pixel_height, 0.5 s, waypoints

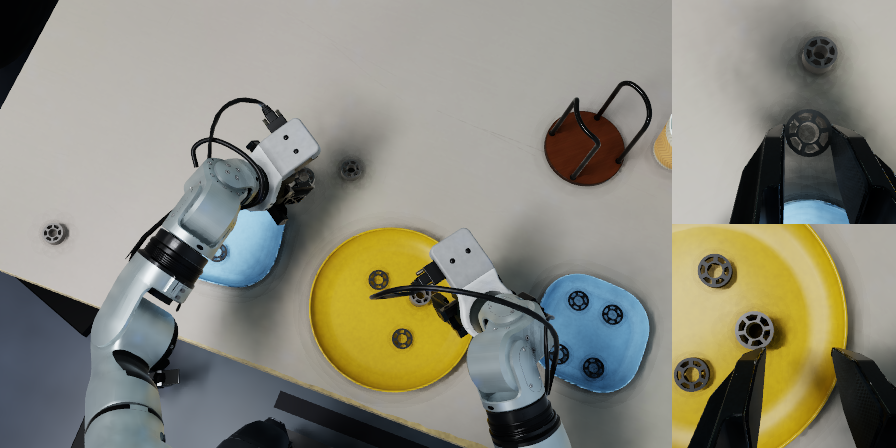R 136 965 213, -27 86 44, 84 -1 54, 37. L -43 973 355, 51 78 35, 57 -1 -82, 25. Camera 1017, 0 96 29, 100 0 0

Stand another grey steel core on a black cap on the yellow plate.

R558296053512539506501 L343259054500524497489
